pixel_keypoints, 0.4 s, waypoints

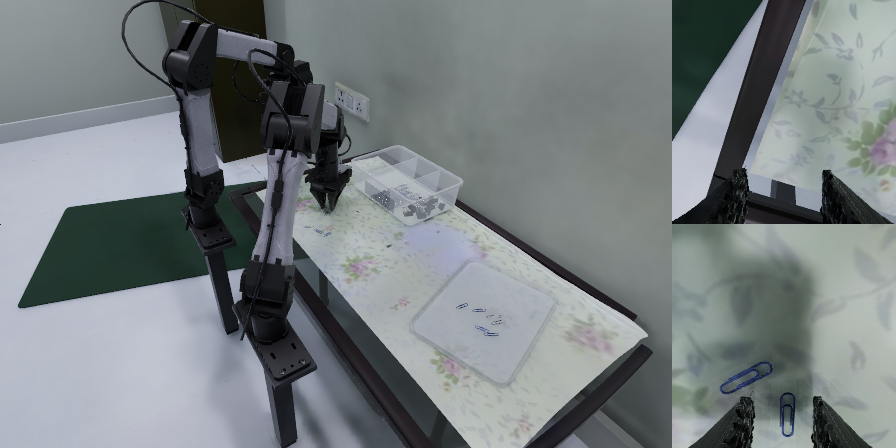R -22 -51 1097, 1 79 62, 90 27 -35, 28. L -148 -222 1150, -1 81 59, 78 37 -50, 36. Camera 631, 0 -80 -59

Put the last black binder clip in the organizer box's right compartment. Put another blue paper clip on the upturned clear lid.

R491421501482476499501484496 L445322500454387502443381498
